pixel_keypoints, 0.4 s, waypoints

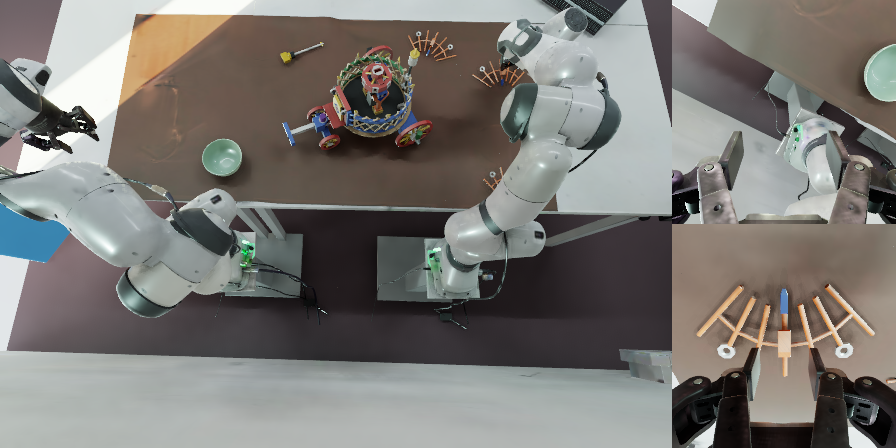R 632 -574 1259, -1 -9 100, -100 6 -1, 42. L -628 -199 853, 1 24 97, 88 -47 11, 66. Camera 1142, 0 -25 -97

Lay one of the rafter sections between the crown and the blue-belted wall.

R685251524675269522661271522 L208341500267368501230393499
